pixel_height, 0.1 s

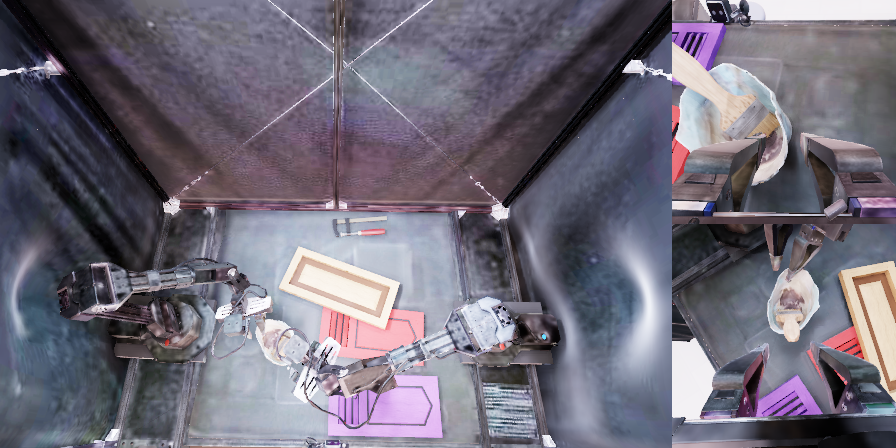R -80 1043 110, -52 80 31, 54 3 84, 51. L -216 1125 190, 23 77 -60, -97 16 -17, 31. Camera 1241, 1 90 43, 100 -1 0

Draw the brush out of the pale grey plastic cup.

R299358172500501496499 L256335110500501500499
